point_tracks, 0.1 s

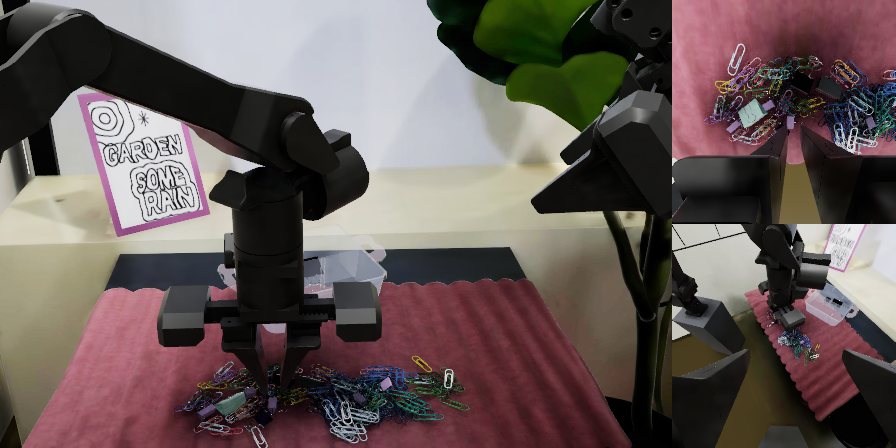R 154 -33 487, -67 44 60, 45 -40 80, 86. L -56 142 662, -1 90 44, 100 -2 5, 11. Camera 462, 0 -89 -45
0: (746.2, 71.5, 0.415)
1: (548.8, 204.1, 0.445)
2: (580.4, 148.6, 0.529)
10: (269.4, 265.7, 0.609)
11: (291.2, 380.2, 0.663)
12: (256.5, 381.3, 0.661)

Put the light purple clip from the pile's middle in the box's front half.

0: (746.3, 71.4, 0.415)
1: (548.8, 204.2, 0.444)
2: (580.4, 148.5, 0.529)
10: (268.5, 279.5, 0.616)
11: (291.0, 392.1, 0.669)
12: (254.6, 393.0, 0.668)
